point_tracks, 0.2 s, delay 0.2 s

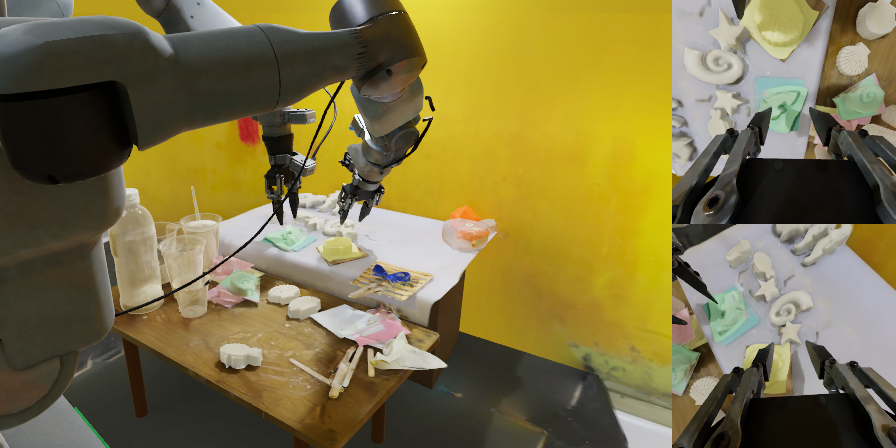R 35 -9 1189, -23 63 74, 90 -16 41, 46. L -109 -16 1182, 9 95 31, -48 31 -82, 52. Camera 540, 1 -93 -37
0: (365.5, 183.5, 1.100)
1: (338.2, 222.3, 1.176)
2: (364.0, 217.7, 1.203)
10: (281.4, 165.0, 1.144)
11: (278.6, 222.1, 1.152)
12: (296.5, 212.3, 1.211)

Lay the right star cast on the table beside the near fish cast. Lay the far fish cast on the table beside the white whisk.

0: (365.5, 183.5, 1.100)
1: (338.4, 222.2, 1.176)
2: (363.9, 217.7, 1.203)
10: (288.4, 157.8, 1.205)
11: (284.9, 212.1, 1.213)
12: (302.8, 203.2, 1.272)
